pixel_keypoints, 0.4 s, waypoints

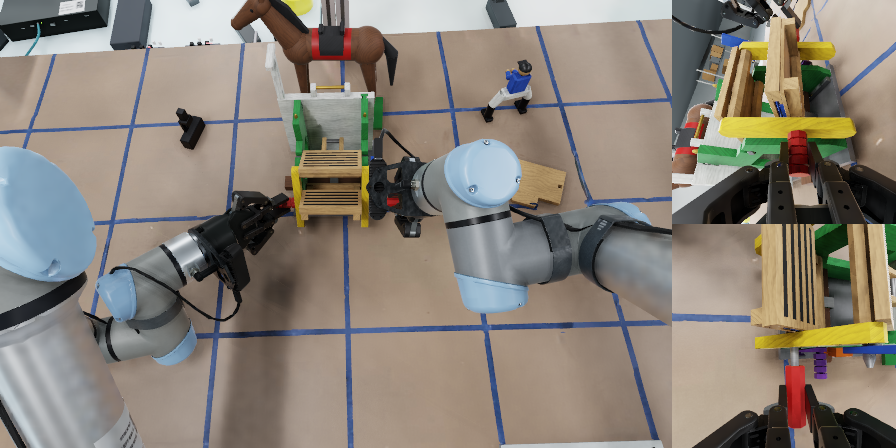R 107 -39 773, -19 6 98, 0 -100 6, 18. L -100 -35 788, 74 -46 49, 4 76 65, 20. Camera 791, -5 -40 -91

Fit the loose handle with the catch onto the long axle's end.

R580455501555476501555459500 L390518500446478492446465508
